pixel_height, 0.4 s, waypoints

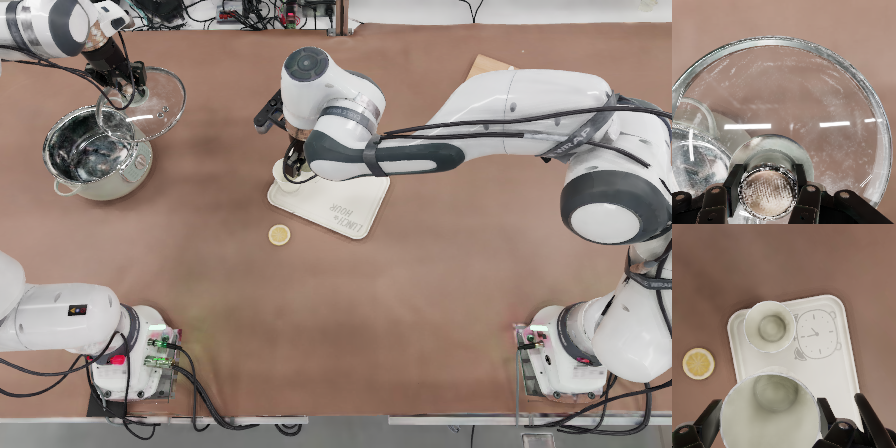R -78 840 473, -8 99 8, 55 -2 84, 77. L -528 834 668, 2 100 0, 100 -2 2, 42. Camera 1048, -1 94 35, 100 1 0

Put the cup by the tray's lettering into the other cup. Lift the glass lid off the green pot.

R282154178498497501460 L156075221501507501459
